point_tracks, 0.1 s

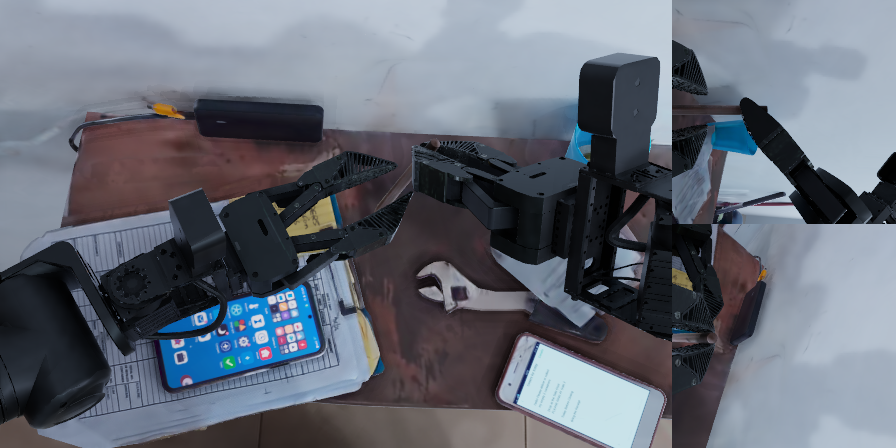R 79 -61 682, -57 -35 74, 82 -27 50, 9. L 56 -37 715, 89 -41 21, 45 85 -28, 29. Camera 775, 0 -32 -95
0: (526.6, 200.3, 0.593)
1: (412.3, 159.4, 0.674)
2: (437.0, 152.0, 0.689)
10: (280.0, 237.1, 0.690)
11: (408.6, 206.4, 0.708)
12: (383.6, 162.6, 0.722)

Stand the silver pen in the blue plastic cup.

0: (536.2, 195.6, 0.587)
1: (424.7, 153.8, 0.672)
2: (441.9, 148.5, 0.681)
10: (275.0, 239.2, 0.688)
11: (407.0, 213.2, 0.704)
12: (376.5, 159.7, 0.721)
